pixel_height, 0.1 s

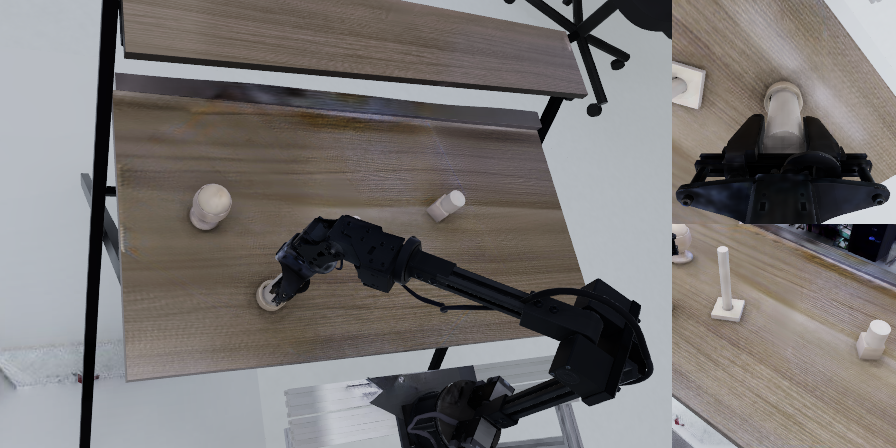R 248 701 251, -1 100 1, -56 0 -83, 29. Camera 779, 37 83 41, 91 -41 0

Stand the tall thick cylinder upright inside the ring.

R288282073501500500471
